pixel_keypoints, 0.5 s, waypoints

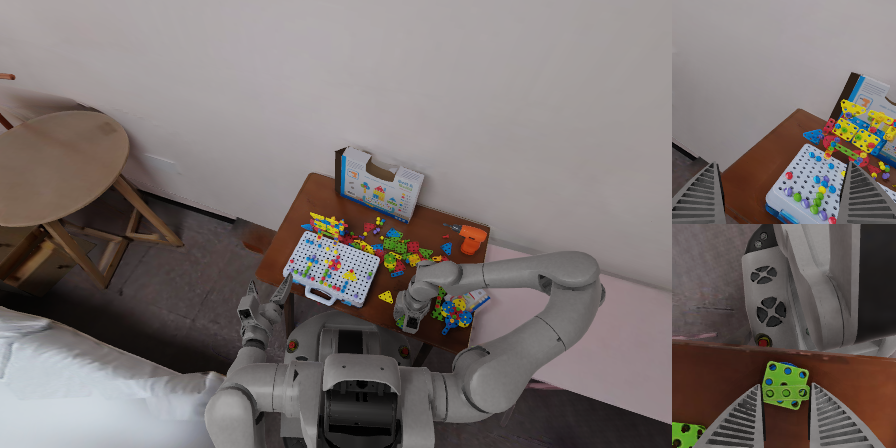R 236 325 1254, -1 52 85, -97 -22 12, 44. L -204 176 1154, 4 -59 80, 95 -22 -22, 119. Camera 1260, 1 -54 -84

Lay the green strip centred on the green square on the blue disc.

R575626505575646504560640503
